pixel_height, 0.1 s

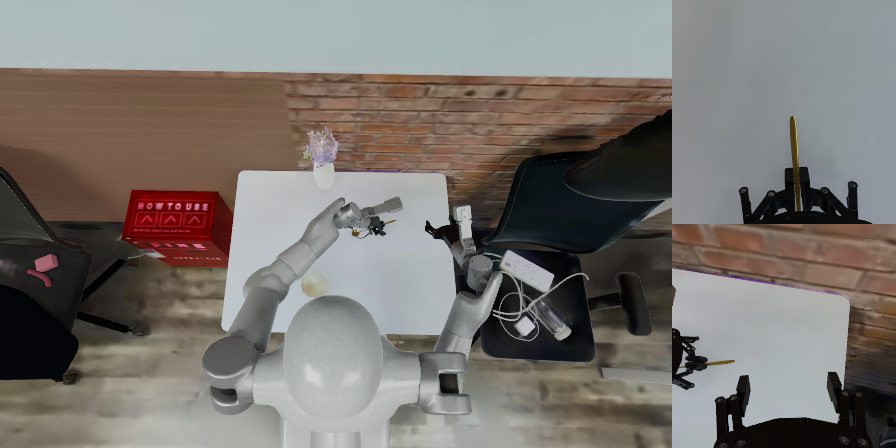R 343 1151 408, -19 58 79, 97 0 24, 71. L 171 1304 454, 54 82 18, 32 0 -95, 5. Camera 1317, 0 94 33, 100 0 0

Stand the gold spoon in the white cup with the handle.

L381224013500500500495
